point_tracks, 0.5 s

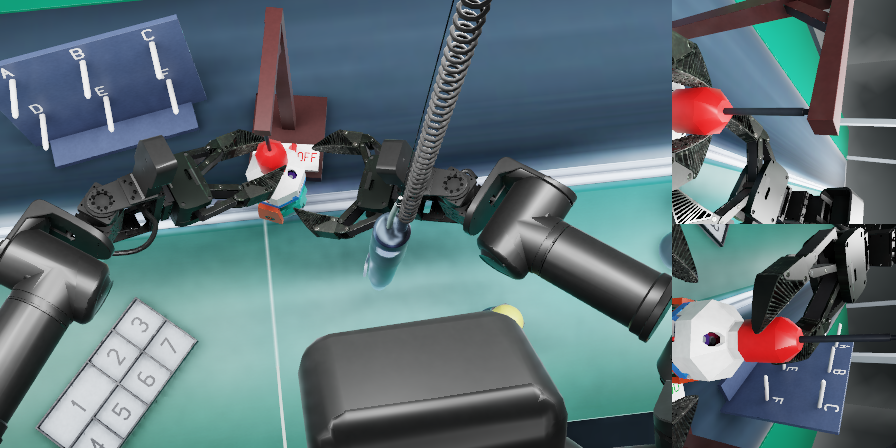R -62 -67 1107, -91 -14 40, 26 -92 28, 95. L -86 -93 1058, 82 -35 46, 49 84 -24, 40. Camera 1217, 0 -29 -96
0: (369.5, 187.9, 1.059)
1: (282.3, 214.3, 1.092)
2: (304.3, 142.9, 1.123)
10: (196.4, 184.9, 1.003)
11: (284.5, 174.6, 1.051)
12: (264.2, 139.6, 1.066)

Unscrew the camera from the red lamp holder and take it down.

0: (353.1, 188.7, 1.069)
1: (266.5, 210.8, 1.103)
2: (292.2, 140.8, 1.133)
10: (196.4, 184.9, 1.003)
11: (282.3, 170.8, 1.053)
12: (266.3, 143.3, 1.064)
